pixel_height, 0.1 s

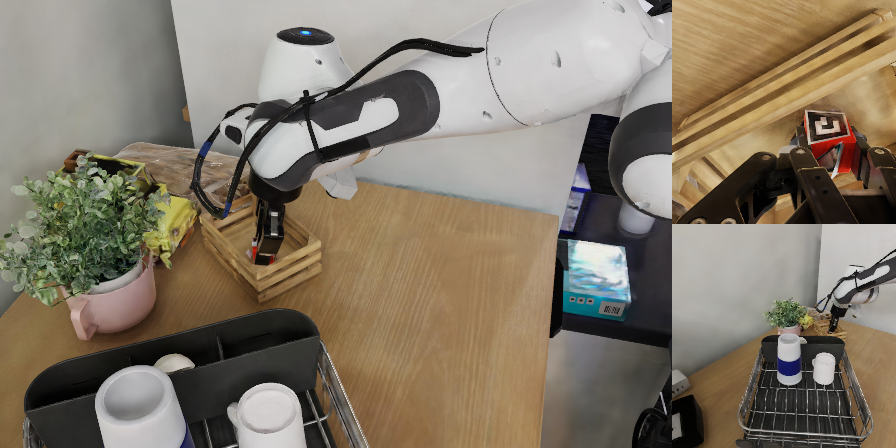R -108 708 780, -21 98 -3, 12 0 -99, 30. Camera 736, 0 64 76, 100 0 0

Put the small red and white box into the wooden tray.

R262252022500500501470
